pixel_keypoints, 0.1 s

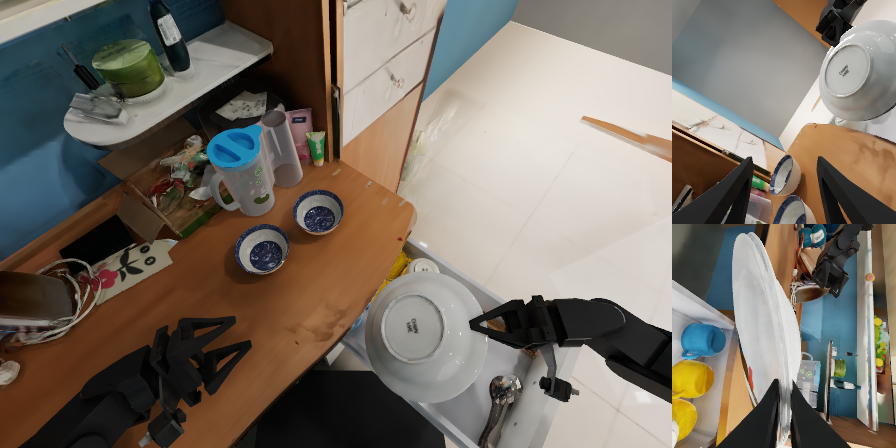R 232 167 491, -97 10 20, -23 -49 -84, 7. L -145 161 431, 88 -42 20, 30 84 45, 49. Base. Camera 646, -2 -50 -86

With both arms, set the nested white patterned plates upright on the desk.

R711646501629651477632645490 L319741504412699482386652473 B500500500
